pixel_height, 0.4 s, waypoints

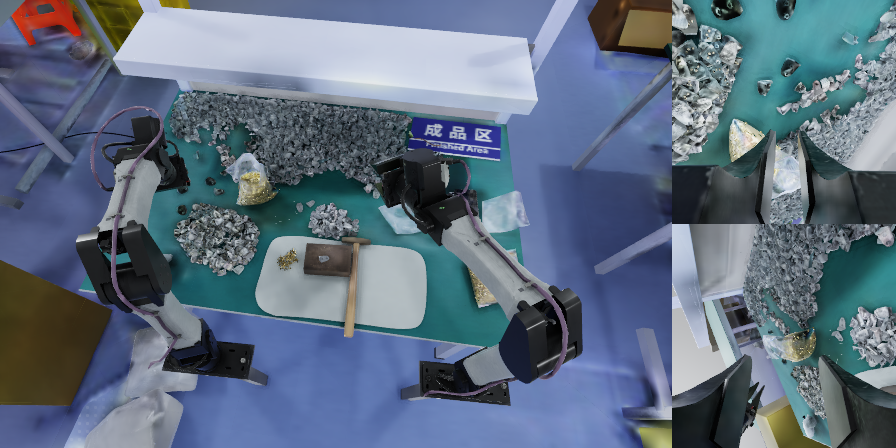R 109 691 497, -21 52 83, 28 85 -46, 55. L -394 778 543, -28 87 40, -24 -47 85, 18. Camera 929, 1 89 46, 100 -1 0

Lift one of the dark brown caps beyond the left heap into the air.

R379174236500500500499 L178182132488544516522
